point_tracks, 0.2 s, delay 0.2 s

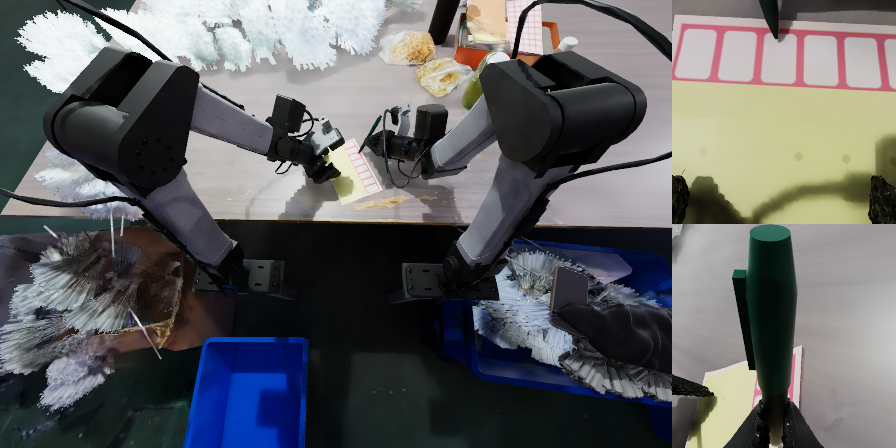R 94 -235 646, -70 -37 61, 68 -10 72, 9. L -14 -176 652, 64 1 77, 41 84 -35, 84. Camera 555, -3 -37 -93
0: (406.1, 148.7, 0.573)
1: (365.8, 140.8, 0.636)
2: (371.6, 142.5, 0.656)
10: (299.2, 152.3, 0.560)
11: (338.5, 176.7, 0.634)
12: (324.1, 149.8, 0.670)

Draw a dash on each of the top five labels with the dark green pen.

0: (408.3, 142.6, 0.551)
1: (367.2, 133.3, 0.614)
2: (371.4, 134.4, 0.628)
10: (298.4, 160.7, 0.571)
11: (335.9, 186.1, 0.645)
12: (321.9, 160.3, 0.686)
